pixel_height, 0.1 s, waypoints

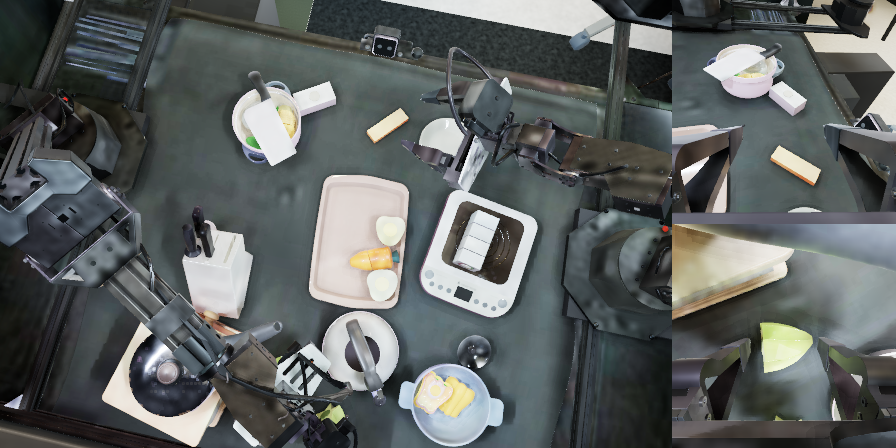R -89 728 -101, -11 99 11, 70 0 71, 60. L 118 606 263, -78 45 44, 42 -15 90, 61. Camera 759, 0 98 18, 100 0 0

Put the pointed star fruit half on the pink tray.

R279369020503500502501 L419121154500500500500
